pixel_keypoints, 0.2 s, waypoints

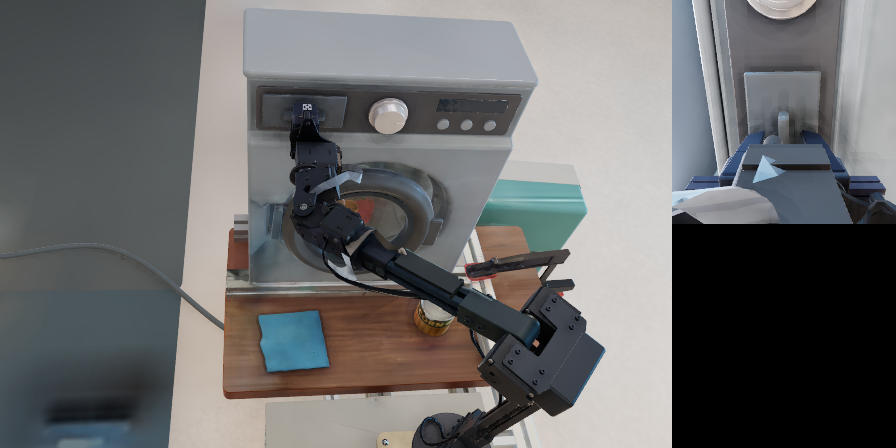R -43 -131 728, -9 -79 61, -13 61 78, 23. Camera 922, 11 -61 -78

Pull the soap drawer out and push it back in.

R471466488468332486465375492
